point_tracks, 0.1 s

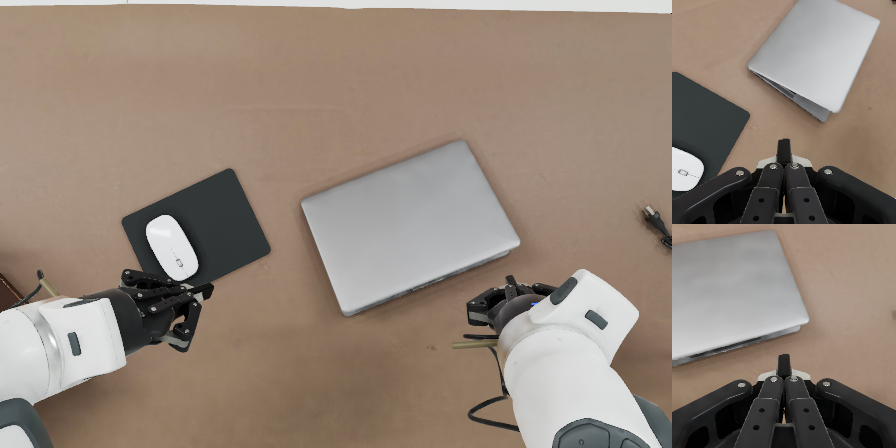R 226 80 666, 14 -25 96, 98 -11 -17, 0. L -168 87 649, 54 -15 83, 74 55 -39, 0. Camera 879, 1 -11 -99
0: (531.6, 327.1, 0.551)
1: (503.1, 286.9, 0.668)
2: (519.1, 285.5, 0.664)
10: (118.2, 322.3, 0.550)
11: (208.3, 297.6, 0.646)
12: (198.0, 288.0, 0.653)

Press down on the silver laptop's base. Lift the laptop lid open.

0: (513.1, 349.6, 0.566)
1: (491.5, 299.3, 0.679)
2: (507.3, 298.3, 0.675)
10: (141.0, 338.7, 0.571)
11: (230.5, 311.1, 0.658)
12: (221.4, 300.4, 0.666)
